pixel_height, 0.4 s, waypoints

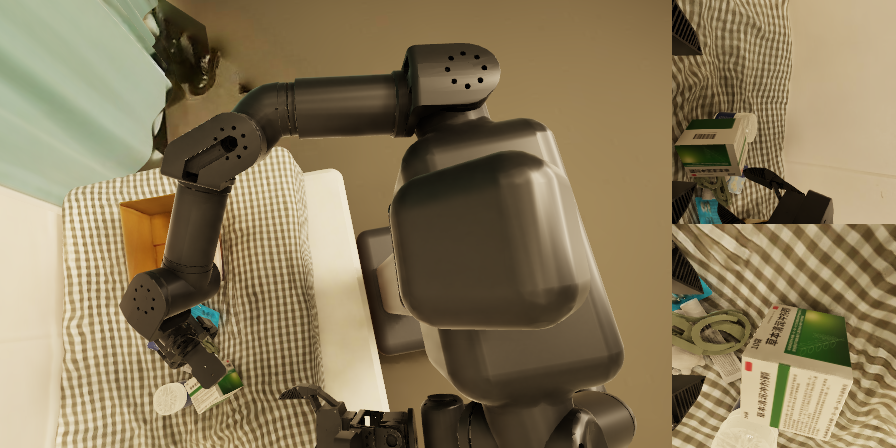R -316 866 -88, -9 97 -24, -68 -24 -69, 65. L -122 776 -222, -97 24 -1, -2 -1 100, 94. Camera 953, 0 97 22, 100 0 0

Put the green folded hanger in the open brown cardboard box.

R206350020502499503501
